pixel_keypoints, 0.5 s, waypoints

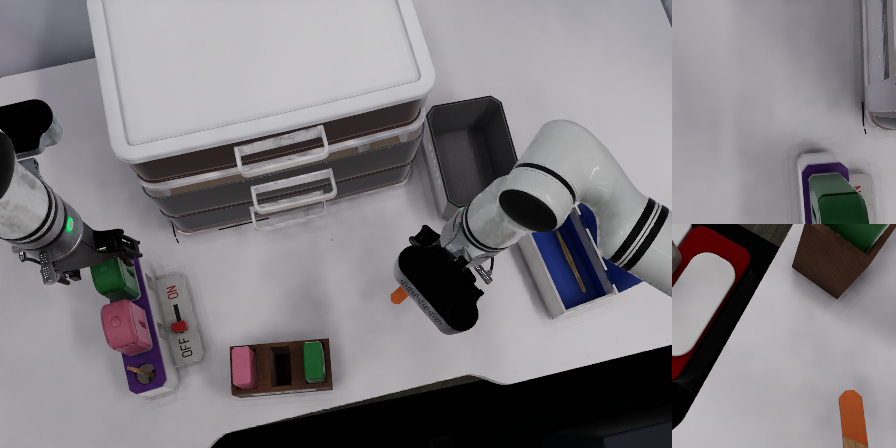R 114 58 897, -18 28 94, -66 -74 9, 15. L -266 44 810, 0 27 96, 96 -26 7, 56. Camera 978, 0 -28 -96

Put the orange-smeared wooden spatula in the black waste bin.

R659352452655365466640352463 L226517500300544500229572500
